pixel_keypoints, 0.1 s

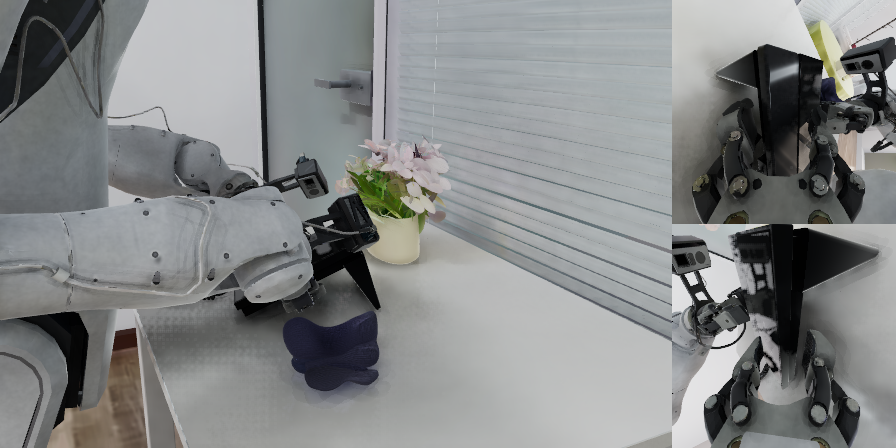R -54 74 882, 9 20 97, 44 87 -22, 52. L -39 40 950, 73 49 -48, -24 -48 -84, 64. Camera 379, 0 -96 -29

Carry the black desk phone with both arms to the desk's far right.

R445562510453556506468604512 L423486495471529505483557486
